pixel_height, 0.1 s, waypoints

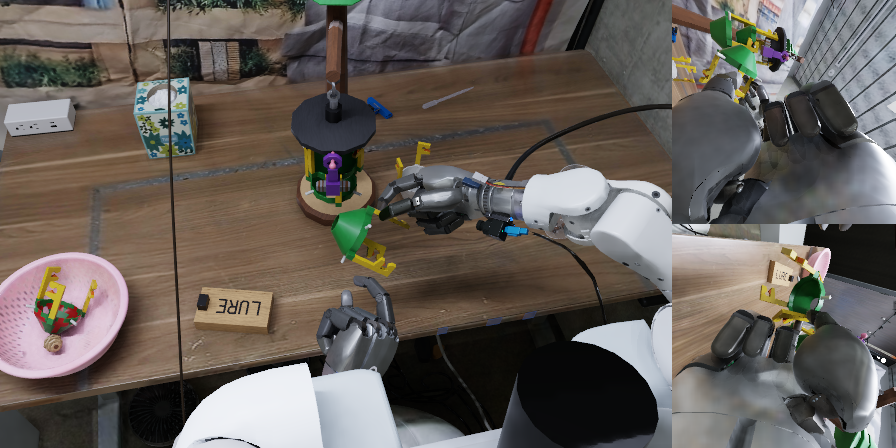R 68 699 580, -84 41 -35, 2 -63 -78, 7, tips -70 -145 229, -69 -162 229, -35 -137 137, -14 -139 133, 0 -145 126. L 25 727 463, -31 -4 95, 43 -90 10, 24, tips -79 142 215, -77 174 214, -43 145 119, -22 148 117, -5 154 112. Camera 968, 0 78 62, 100 0 0

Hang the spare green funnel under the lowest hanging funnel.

R377215270500500500493t500500500i500500500l500500500 L353289242500501500502t500500500i501499500r500500500l500500500
